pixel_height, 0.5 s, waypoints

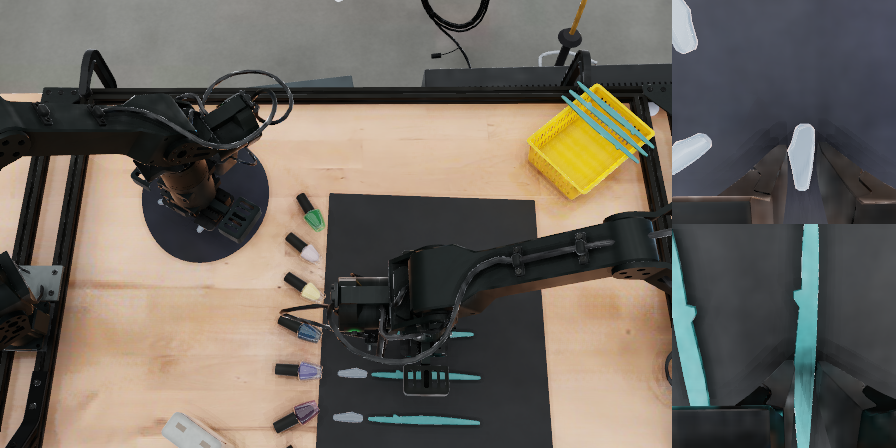R 102 872 186, 4 100 1, 2 -1 100, 10. L -203 871 356, -1 100 -2, 85 0 -52, 13. Camera 887, -1 93 37, 100 2 0

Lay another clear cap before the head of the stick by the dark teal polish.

R423331025500500500502 L205216020500501500489
